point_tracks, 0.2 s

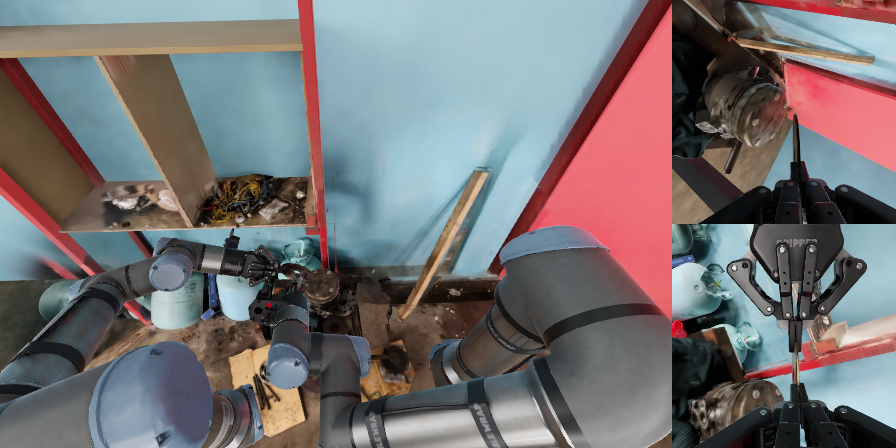R -114 164 784, -8 -31 95, 34 -90 -27, 3. L -162 136 817, 89 21 40, 34 -90 -27, 4. Camera 917, -2 -70 -71
0: (293.4, 306.4, 0.670)
1: (294.9, 284.8, 0.787)
2: (297.3, 277.9, 0.781)
10: (240.1, 263.4, 0.769)
11: (282.7, 266.2, 0.814)
12: (280.4, 273.1, 0.821)

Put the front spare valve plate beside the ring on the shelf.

0: (293.5, 306.4, 0.670)
1: (294.9, 284.7, 0.787)
2: (297.3, 278.0, 0.781)
10: (240.2, 263.4, 0.770)
11: (282.6, 266.8, 0.815)
12: (280.6, 272.6, 0.820)
